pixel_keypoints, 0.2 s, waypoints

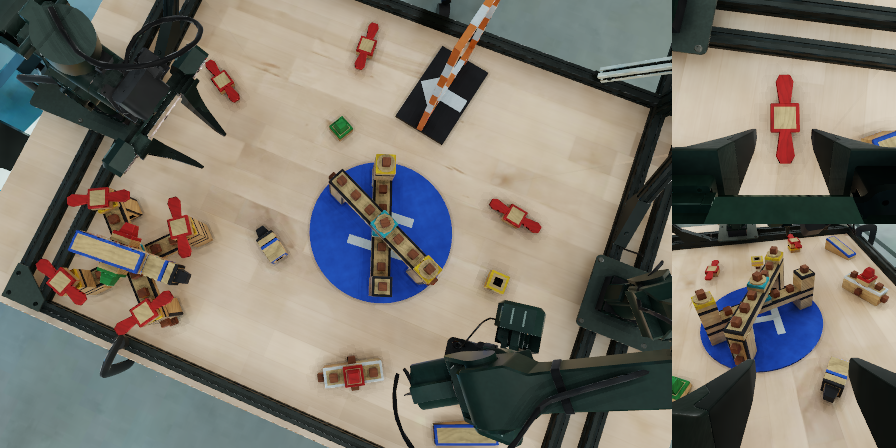R -172 -104 584, 75 53 39, -53 84 -13, 49. L 278 222 669, 49 25 84, -25 96 -14, 50. Camera 766, -1 -15 -99

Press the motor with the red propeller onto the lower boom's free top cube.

R277294518374353516341417515 L667721509678753505686681506
